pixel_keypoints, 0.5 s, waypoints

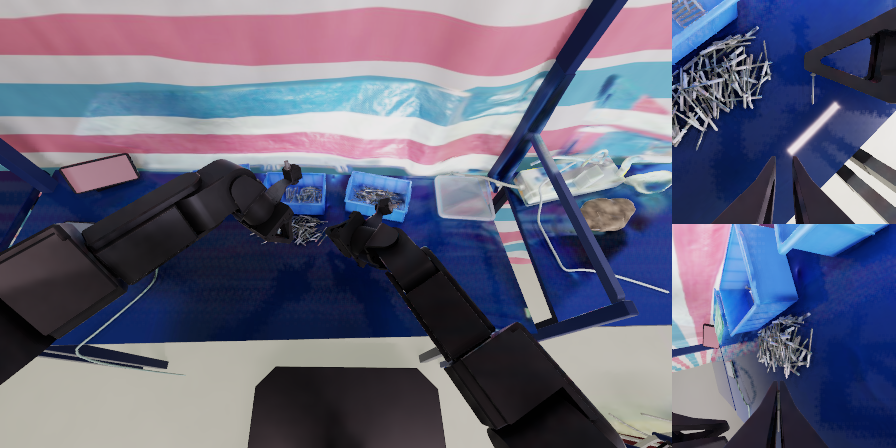R -11 16 638, -66 -17 73, 48 65 59, 2. L -99 24 586, 36 52 77, 73 36 -58, 13. Base. Camera 623, -1 -50 -87

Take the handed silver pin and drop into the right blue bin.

R574439492539447539542457522 L401452545424513559417493554 B500500500
